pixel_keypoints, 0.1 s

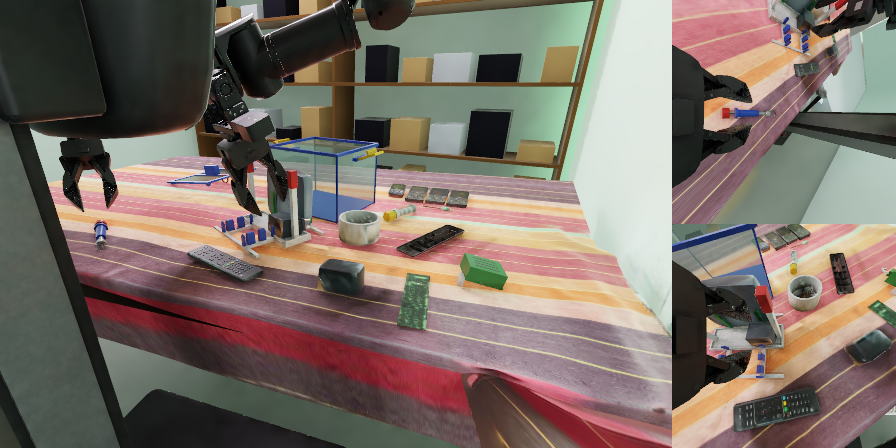R -140 -39 750, 28 78 57, -73 55 -40, 55. L -530 -40 765, 38 87 -31, -85 20 -48, 40. Camera 321, 0 -93 -38

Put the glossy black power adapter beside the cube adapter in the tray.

R409390489448450492417480489 L252406500242476498278469502
